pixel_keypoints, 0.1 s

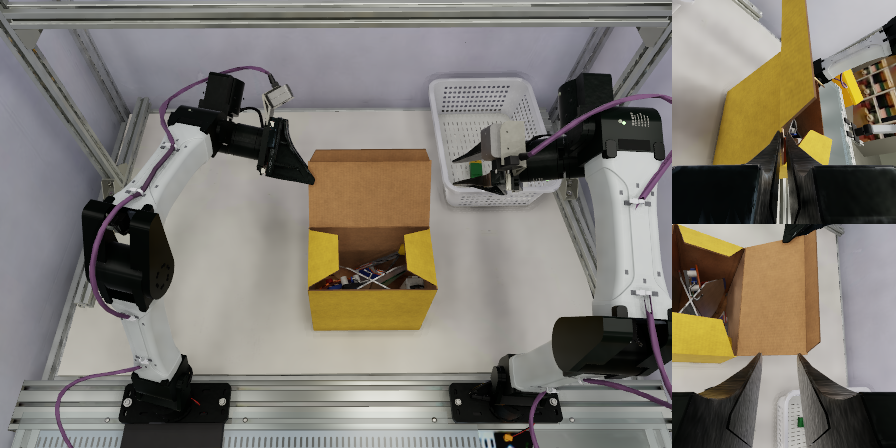R 190 -80 726, -90 5 43, -2 -100 7, 30. L -47 -87 841, 98 20 6, 2 21 -98, 3. Camera 954, -1 -51 -86

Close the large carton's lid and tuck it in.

R707410497623448495622395495 L411411507476433510476432503
